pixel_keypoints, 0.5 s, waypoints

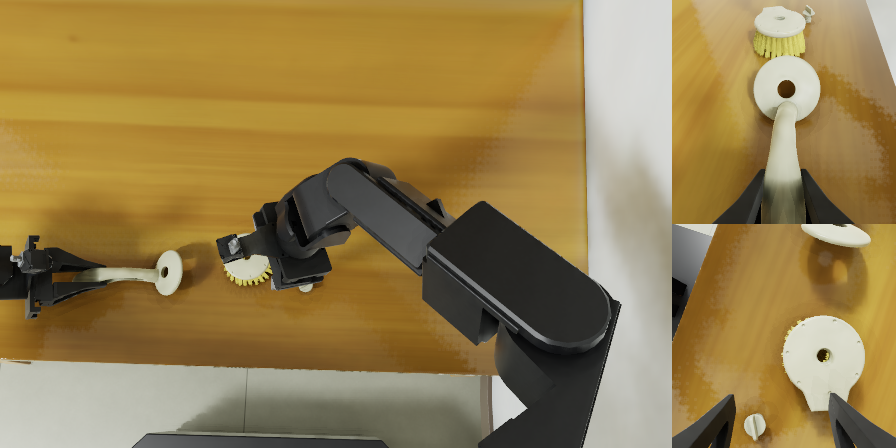R -85 53 956, -42 41 81, -32 -90 29, 58. L -331 73 993, 88 1 47, 12 96 -26, 21. Camera 1019, 0 -25 -97

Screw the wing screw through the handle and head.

R546497564489593518471547506 L196562343277595407278572402
